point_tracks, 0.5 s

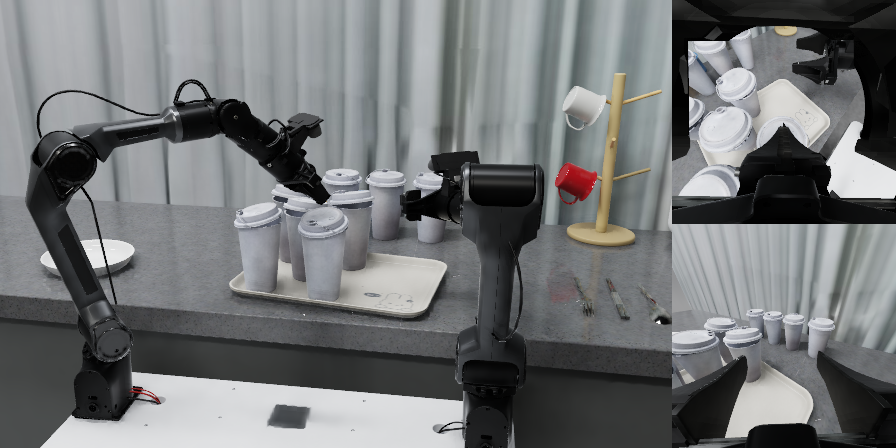R 171 -50 1292, -35 -17 92, 94 -12 33, 89. L -29 -53 1214, 64 54 55, 50 26 -83, 0. Camera 513, 0 -95 -30
0: (460.4, 206.7, 1.181)
1: (401.0, 200.4, 1.274)
2: (453.0, 194.4, 1.310)
10: (272.7, 152.8, 1.148)
11: (322.4, 194.8, 1.206)
12: (316.9, 192.3, 1.223)

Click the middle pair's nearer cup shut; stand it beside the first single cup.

0: (420.4, 267.8, 1.131)
1: (353.2, 262.0, 1.206)
2: (404.0, 251.5, 1.260)
10: (272.8, 152.9, 1.148)
11: (322.5, 194.9, 1.206)
12: (317.0, 192.4, 1.223)
